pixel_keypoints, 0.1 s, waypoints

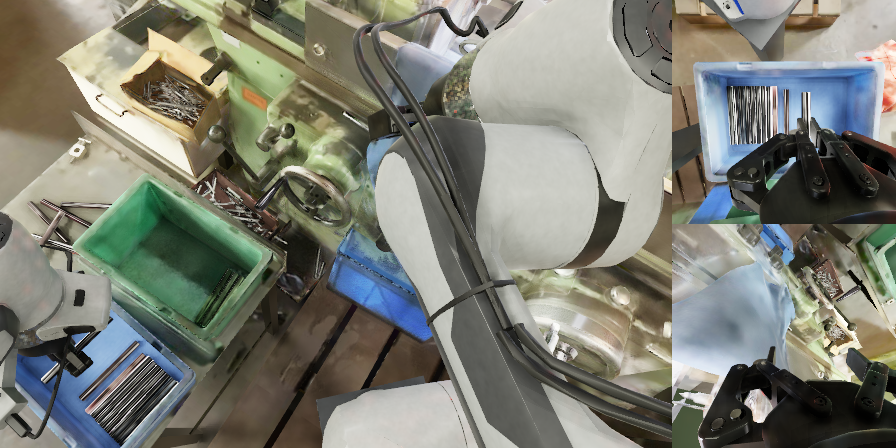R 98 -122 562, -21 -6 97, -97 15 -20, 88. L -398 196 659, -23 55 80, -79 -59 18, 11. Camera 848, 11 -41 -90

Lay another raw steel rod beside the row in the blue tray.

L216668554234700544242713547
